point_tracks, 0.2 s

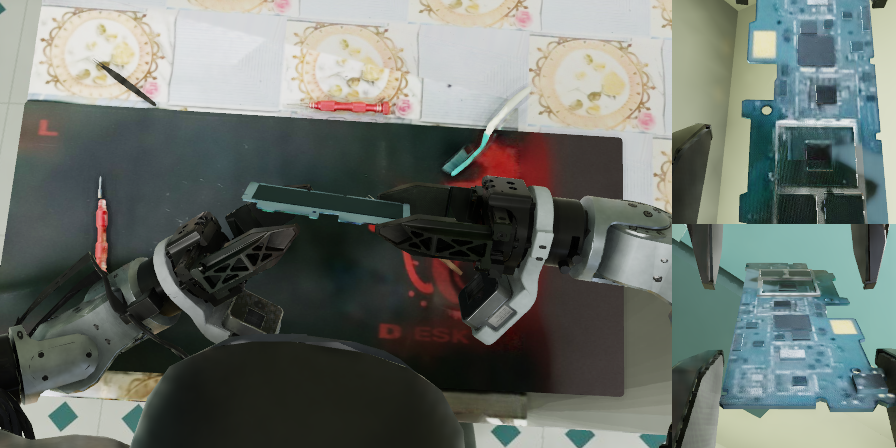R 40 -8 480, -99 -12 3, -8 42 -91, 46. L -32 -9 489, 84 -46 -29, 8 -42 90, 66. Camera 750, 0 -17 -99
0: (559.1, 232.3, 0.476)
1: (392.2, 195.4, 0.510)
2: (392.0, 232.3, 0.450)
10: (168.2, 283.1, 0.524)
11: (300.6, 190.4, 0.528)
12: (284.2, 237.8, 0.451)

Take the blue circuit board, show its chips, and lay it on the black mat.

0: (559.1, 232.3, 0.476)
1: (392.2, 196.6, 0.507)
2: (392.0, 230.6, 0.452)
10: (156.8, 284.8, 0.529)
11: (288.0, 192.6, 0.532)
12: (268.5, 240.3, 0.454)
